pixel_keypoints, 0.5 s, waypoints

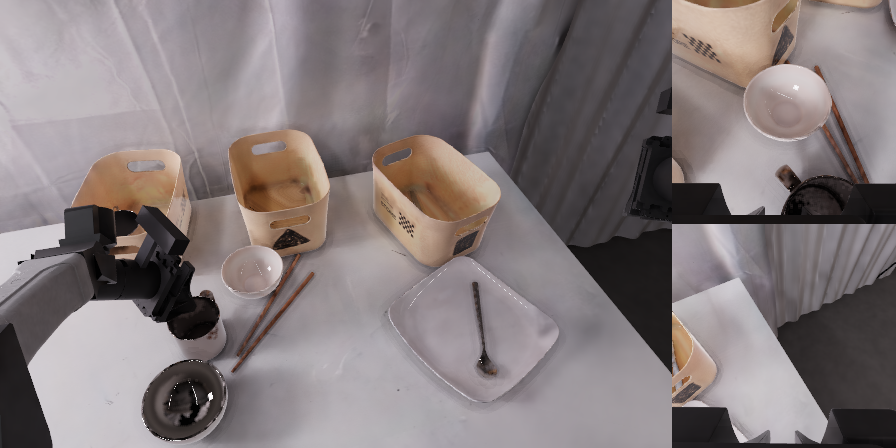R 428 -15 636, 20 -4 98, 96 20 -19, 21. L -253 130 746, 51 12 85, 70 52 -49, 32. Camera 703, 0 -70 -72

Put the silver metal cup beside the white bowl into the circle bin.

R846487498782480499816488498 L283622507356633510340608506
